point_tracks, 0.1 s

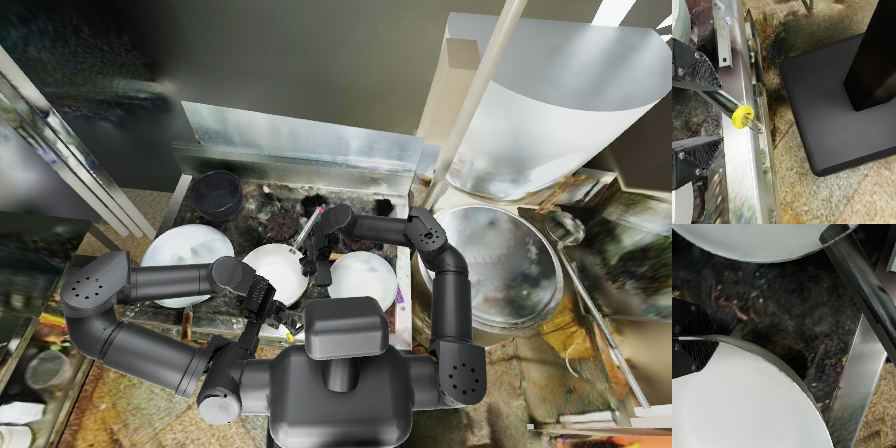R -107 173 1222, -25 53 81, -96 0 -30, 4. L -155 311 1045, 20 57 80, -94 -11 31, 45. Camera 1232, 3 -52 -85
0: (312.4, 257.5, 1.125)
1: (309.0, 272.8, 1.225)
2: (302.5, 273.1, 1.218)
10: (270.8, 312.5, 0.949)
11: (275.3, 324.7, 1.055)
12: (294.5, 329.0, 1.034)

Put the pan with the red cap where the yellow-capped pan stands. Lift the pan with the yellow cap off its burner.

0: (311.8, 258.9, 1.133)
1: (308.0, 274.2, 1.232)
2: (302.5, 274.4, 1.226)
10: (270.3, 312.6, 0.949)
11: (274.5, 324.7, 1.056)
12: (294.1, 329.0, 1.035)
